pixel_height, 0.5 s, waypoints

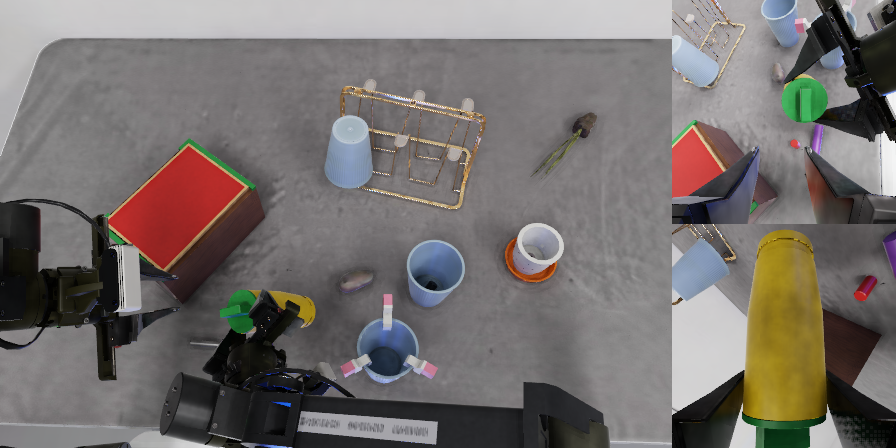R -128 689 215, -14 53 84, -64 60 -48, 55. L -211 604 210, 61 74 29, 12 27 -96, 34. Camera 864, -2 90 44, 100 3 0

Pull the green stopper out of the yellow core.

R252307183502502500459 L187305249499507487499
